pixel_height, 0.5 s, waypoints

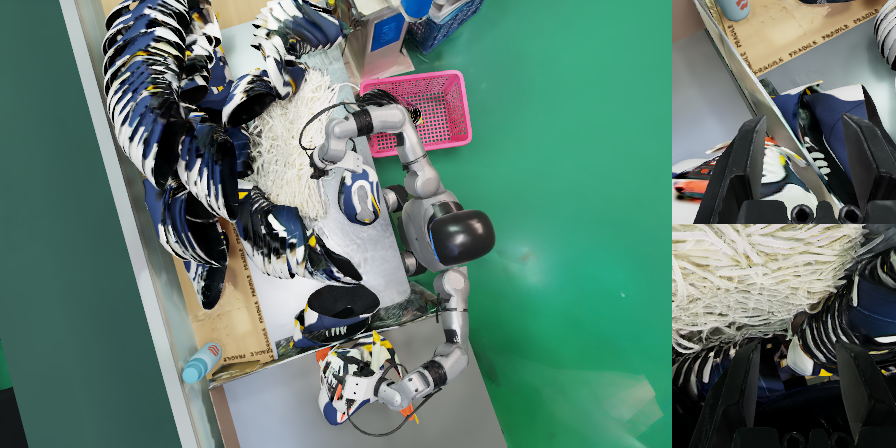R -68 1119 195, -35 93 -12, -4 -15 -99, 43. L 2 1042 -327, -80 56 21, 24 -1 97, 44. Camera 1322, 0 100 4, 100 0 0

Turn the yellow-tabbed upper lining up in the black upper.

R333121103503542476501 L338367281500500500499
